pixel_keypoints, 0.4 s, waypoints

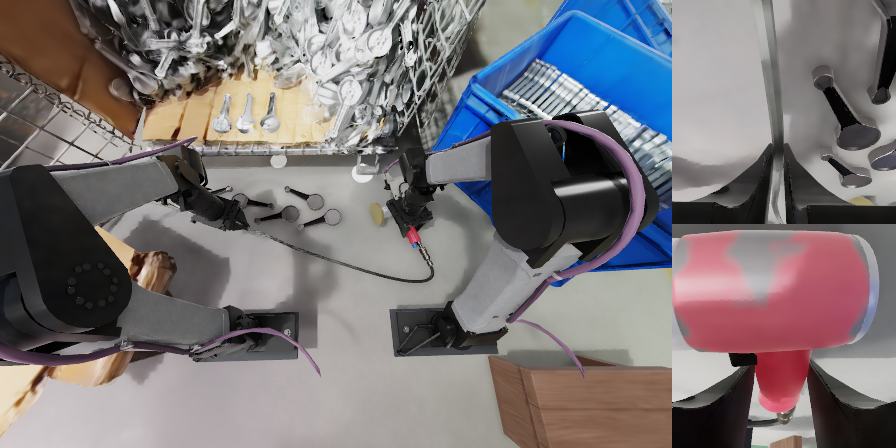R 220 19 645, 4 40 91, 92 -38 13, 41. L -257 5 588, 1 30 95, 33 -90 28, 8. Camera 641, -2 -32 -95

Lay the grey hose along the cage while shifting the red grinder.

R585473458567498477575498465 L363464492392484493389494498
